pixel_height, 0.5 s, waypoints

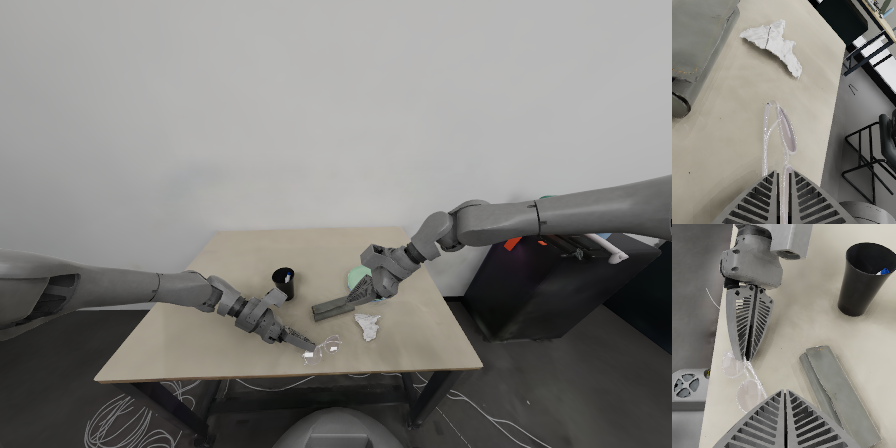R 48 516 374, -62 79 0, 1 0 100, 0. L -72 648 309, 81 56 -15, 32 -65 -69, 8. Base. Camera 676, 1 53 85, 100 -1 0

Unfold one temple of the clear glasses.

R350302161500500500500 L311346029500500499492 B500500500
